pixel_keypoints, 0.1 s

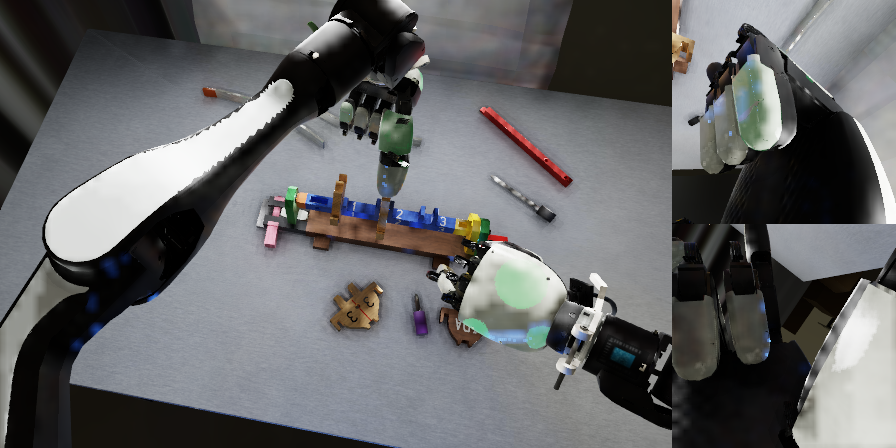R 179 83 644, -23 30 93, 83 55 2, 89, tips 35 133 69, 38 18 82, 24 77 -1, 40 74 -13, 55 71 -26. L 65 -73 691, 24 87 43, 13 -46 88, 88, tips 14 -131 84, 17 -19 93, 15 -74 14, 32 -73 3, 49 -72 -7. Camera 750, 0 -40 -92

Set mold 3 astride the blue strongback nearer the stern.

R631607513548598511634639524t500500500i500500500r500500500 L529280500551394504548443496i500500500r500500500
